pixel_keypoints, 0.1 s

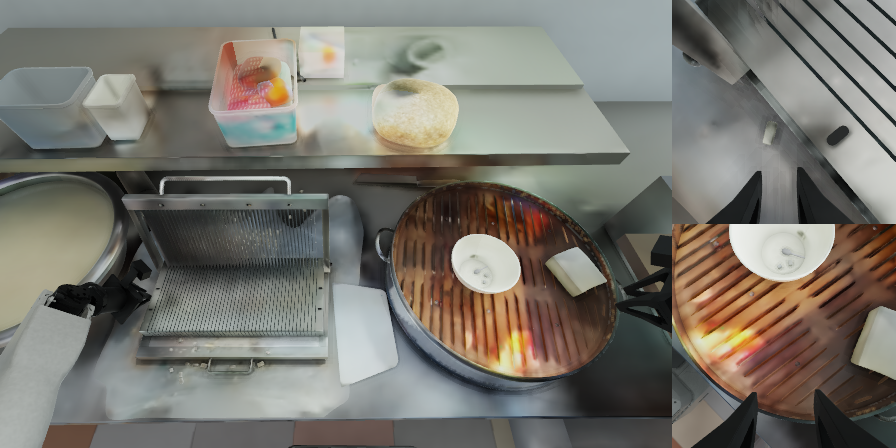R 497 127 562, -36 20 91, 72 -57 40, 35. L -496 187 862, 19 13 97, 75 62 -23, 22. Base. Camera 849, 0 -57 -82

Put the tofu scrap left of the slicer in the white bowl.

R877613500784630498797595502 L271614503315614503307601501 B500500500
